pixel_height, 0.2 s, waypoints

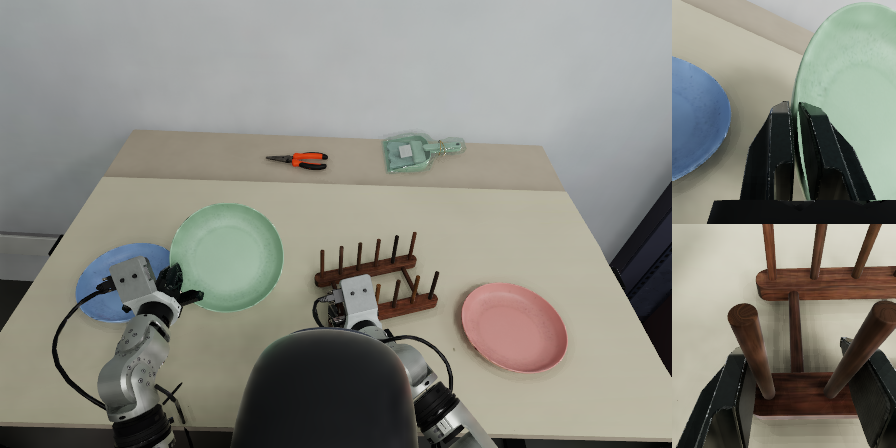R 36 677 457, -25 45 86, 96 0 28, 45. L -250 584 456, -4 20 98, 92 -38 11, 5. Camera 731, 2 72 70, 100 -3 0

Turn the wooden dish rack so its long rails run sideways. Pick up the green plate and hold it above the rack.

R349301057502516500455 L195255166505504504495
